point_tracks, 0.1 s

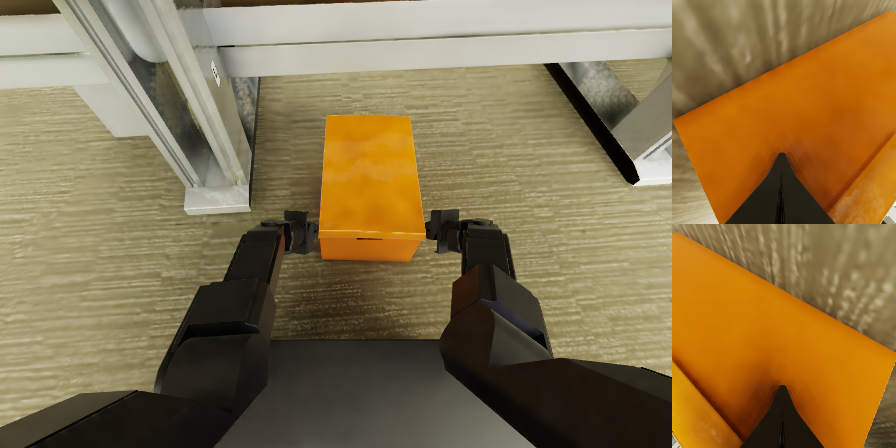R 218 5 774, -52 -14 84, -1 99 16, 0. L -48 7 778, 54 -14 83, 0 -99 -16, 0. Base. Camera 777, 0 -50 -87
0: (460.5, 233.6, 0.673)
1: (420.3, 222.0, 0.772)
2: (419.9, 229.6, 0.775)
10: (286.4, 234.6, 0.678)
11: (317.5, 223.1, 0.776)
12: (317.6, 230.6, 0.780)
base: (0.000, 0.000, 0.000)

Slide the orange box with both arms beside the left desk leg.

10: (286.5, 234.6, 0.678)
11: (317.5, 223.1, 0.777)
12: (317.6, 230.6, 0.780)
base: (-0.001, 0.010, 0.017)
